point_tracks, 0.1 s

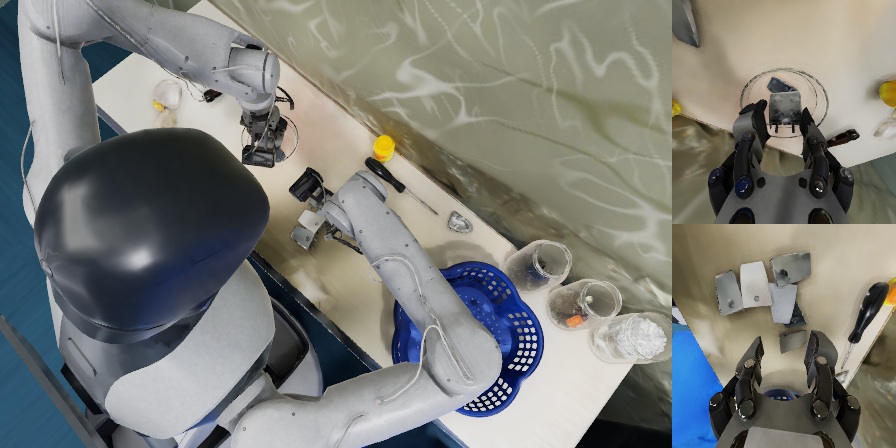R 15 -16 1106, -9 8 99, 65 -75 12, 59. L -161 -200 1150, 0 36 93, -99 -12 5, 42. Camera 1137, 0 -28 -96
0: (348.8, 210.8, 0.987)
1: (331.1, 229.8, 1.101)
2: (354.0, 203.6, 1.111)
10: (259.1, 108.6, 1.038)
11: (253.8, 136.7, 1.151)
12: (279.7, 139.7, 1.148)

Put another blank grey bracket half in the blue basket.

0: (346.0, 209.5, 0.993)
1: (328.6, 228.3, 1.107)
2: (351.2, 202.6, 1.117)
10: (258.3, 107.5, 1.037)
11: (261.4, 136.5, 1.150)
12: (269.8, 137.5, 1.149)
